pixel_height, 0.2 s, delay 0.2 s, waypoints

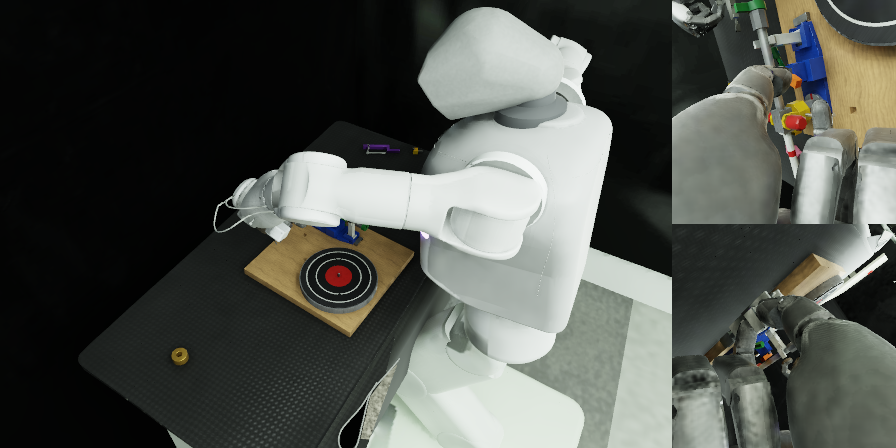R 302 1027 1095, -40 71 -58, 82 -1 -57, 7, tips -38 -89 191, -35 -101 190, -21 -77 97, -3 -80 91, 17 -87 79. L -65 936 919, 77 63 10, -60 68 42, 29, tips -44 82 195, -42 117 195, -20 80 101, 0 82 92, 19 85 84. Camera 1086, 1 71 70, 100 -1 0

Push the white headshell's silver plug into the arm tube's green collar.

R421216089500499501493 L337222160527469460491t502504498i501496499
